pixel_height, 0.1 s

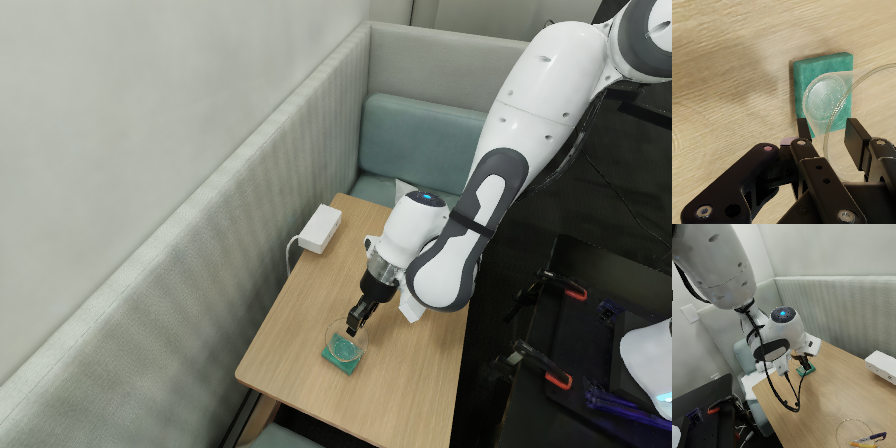R 81 720 317, -27 92 -29, -57 -40 -72, 32. Camera 801, 4 76 65, 100 -5 0

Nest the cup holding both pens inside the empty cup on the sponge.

R358322095500499500501
